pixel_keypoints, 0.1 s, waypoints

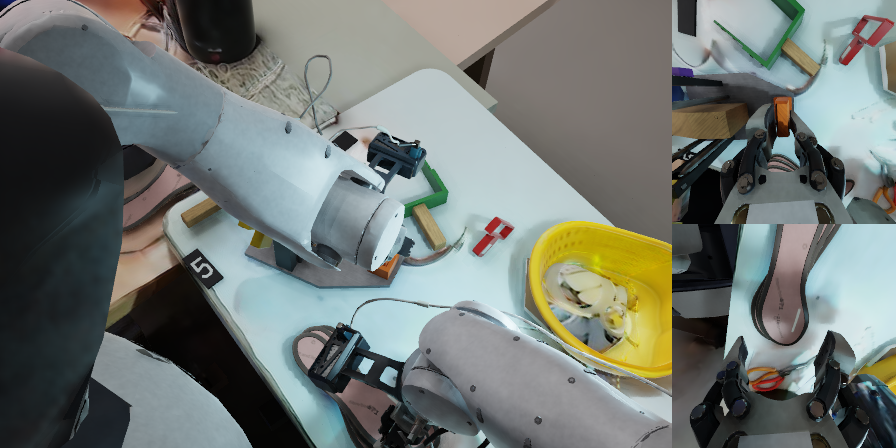R 78 225 878, -16 40 90, 52 -74 42, 93. L 67 19 999, 23 10 97, 89 38 -25, 17. Camera 986, 0 -54 -84

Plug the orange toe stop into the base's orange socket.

R592758505540850502588724506 L532512501566534499531512503
